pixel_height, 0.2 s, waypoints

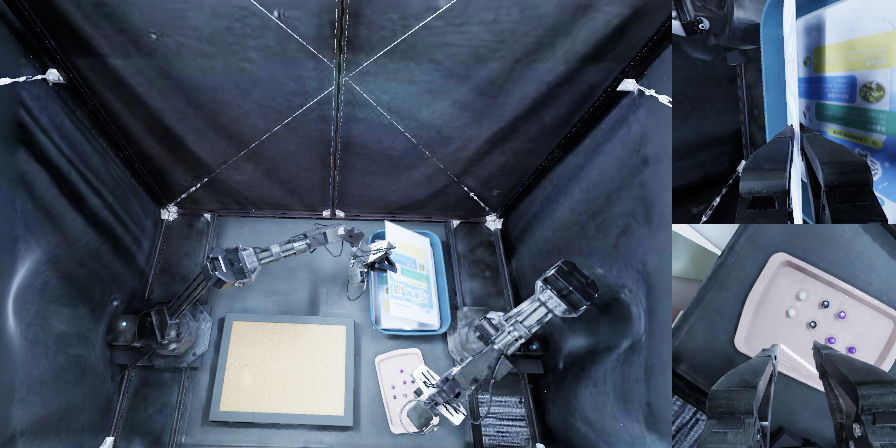R 260 1107 23, -24 95 -19, -63 0 78, 26. L 202 1081 383, 75 57 -34, -60 80 0, 1. Camera 1238, 3 90 44, 100 -3 0

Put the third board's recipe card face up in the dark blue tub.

R422403131500500500501 L393275137499501501499
